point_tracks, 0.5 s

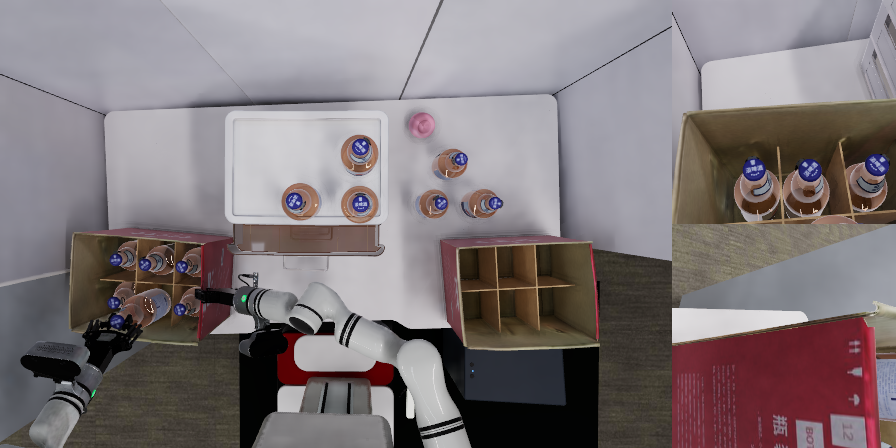R -286 151 1158, -75 -1 67, -67 -2 -75, 22. L -431 195 1054, 7 -51 86, 100 8 -3, 28. Camera 1400, -3 2 -100
0: (239.4, 298.9, 1.078)
1: (213.3, 292.3, 1.174)
2: (196.9, 293.7, 1.142)
10: (91.2, 366.7, 0.952)
11: (131.1, 323.0, 1.054)
12: (107.6, 320.9, 1.055)

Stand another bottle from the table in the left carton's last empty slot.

0: (239.4, 298.9, 1.078)
1: (209.1, 292.7, 1.166)
2: (201.3, 293.4, 1.151)
10: (99.6, 362.3, 0.981)
11: (131.3, 319.5, 1.083)
12: (121.7, 318.6, 1.084)
